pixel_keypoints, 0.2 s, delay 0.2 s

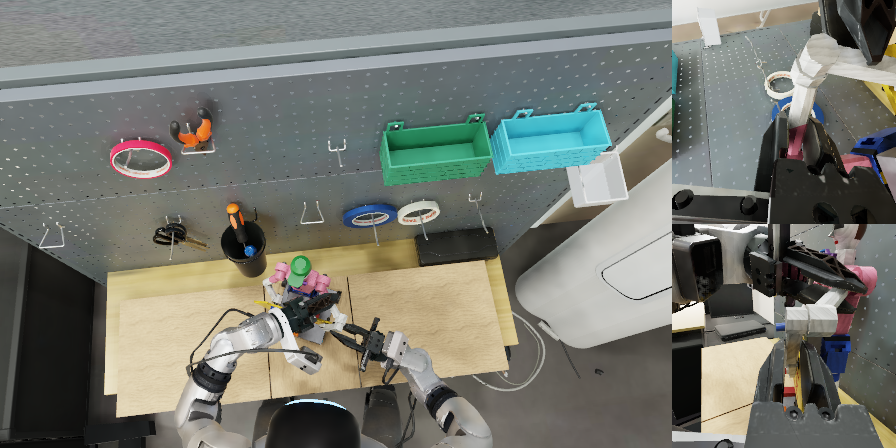R 0 204 1003, -91 -41 -8, 35 -86 38, 12. L -7 140 987, 82 -34 47, -42 22 88, 15. Camera 1257, 1 -36 -93

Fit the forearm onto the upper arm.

R557693501498674498507640503 L440651497490613502499610493
